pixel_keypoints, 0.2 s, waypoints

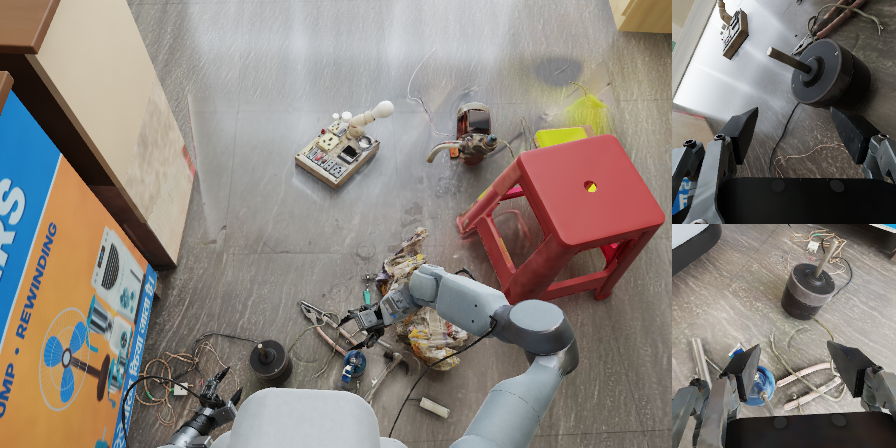R 23 307 1379, -69 54 48, -46 -84 28, 66. L -268 408 1344, 35 -46 82, 42 86 30, 69. Camera 1560, 2 -46 -89

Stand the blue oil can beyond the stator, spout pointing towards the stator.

R539628503526686507501648503 L372778483407748485387706487
